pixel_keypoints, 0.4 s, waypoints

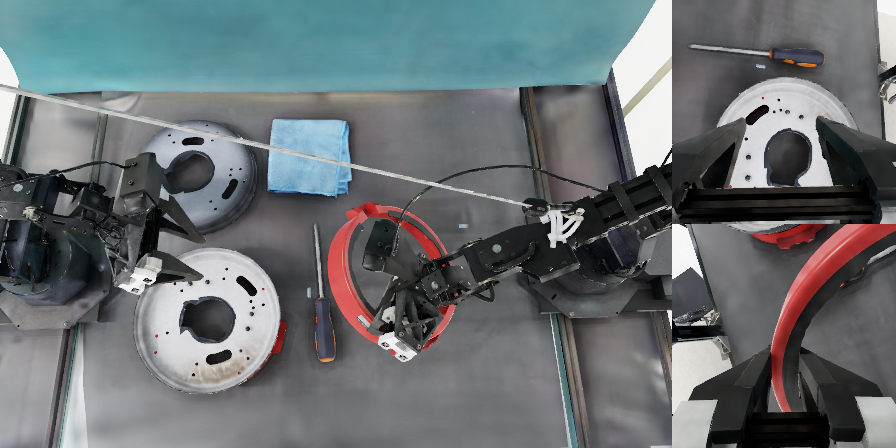R 59 147 790, -57 47 68, 30 -65 70, 14. L -200 46 778, 72 36 59, 10 79 -60, 55. Camera 958, 1 -34 -94

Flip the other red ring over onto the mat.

R594556501510601437510585426 L292502477383544391389494427
